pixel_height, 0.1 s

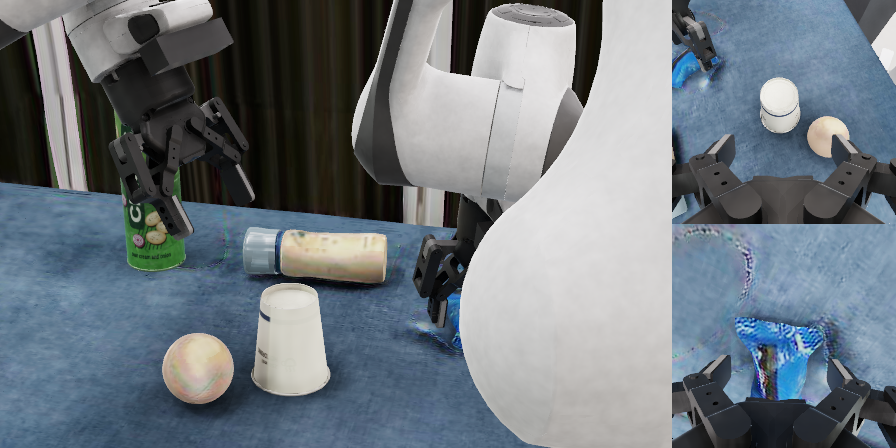R 148 528 968, -5 98 20, -97 0 -25, 85. L -113 397 921, 45 85 -28, -53 0 -85, 85. Camera 550, 0 41 91, 100 0 0

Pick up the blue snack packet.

R480317016501501500501 L214213153500500500499
